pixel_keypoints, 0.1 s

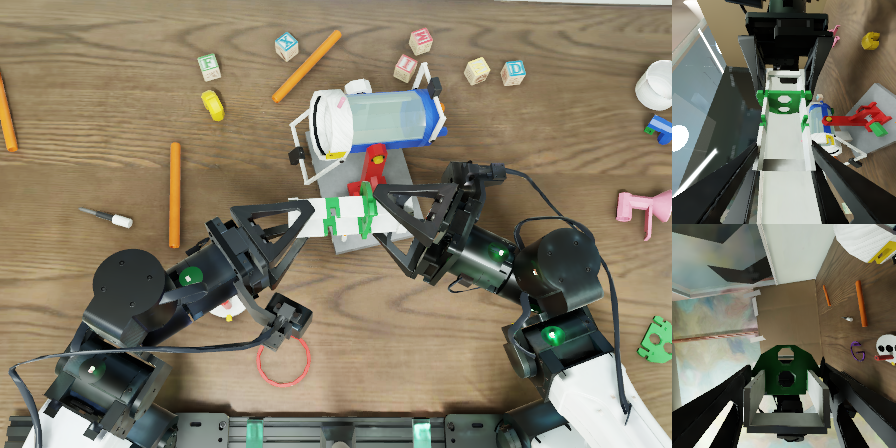R 46 -15 598, -90 -42 9, -10 40 91, 70. L -36 -3 585, 81 -52 28, -7 40 92, 50. Camera 856, 4 -31 -95

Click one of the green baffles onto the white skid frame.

R647549500547464532540493470 L366589500466504468467488534
